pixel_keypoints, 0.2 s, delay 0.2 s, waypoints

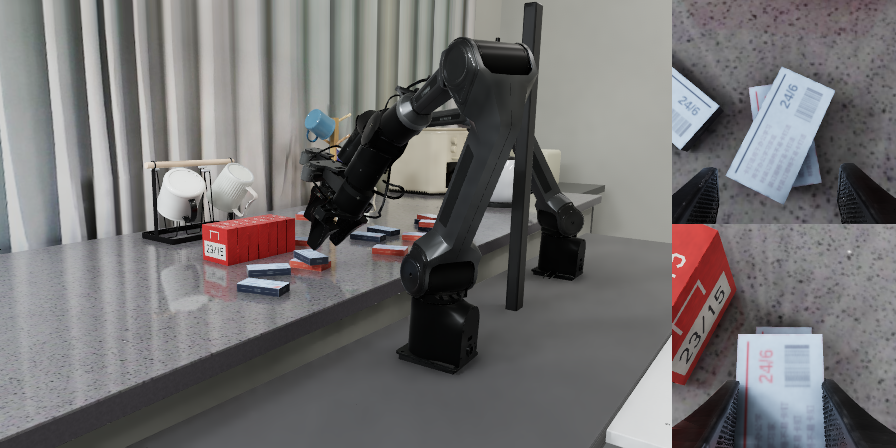R -50 -25 1218, -57 76 32, 30 -17 94, 35. L -19 26 1007, -48 74 46, 59 -12 80, 60. Camera 261, 1 -98 -17

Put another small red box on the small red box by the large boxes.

R499449513465514518473508510 L502449491501522498462528517
